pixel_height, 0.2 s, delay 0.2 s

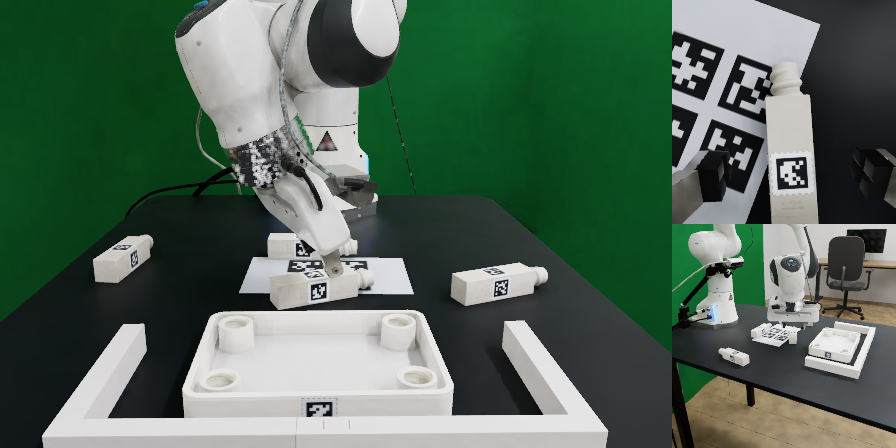R -19 219 645, 39 91 15, 38 -1 -93, 67. Camera 279, 0 28 96, 100 -1 0

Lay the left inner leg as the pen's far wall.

R318247064501499501499
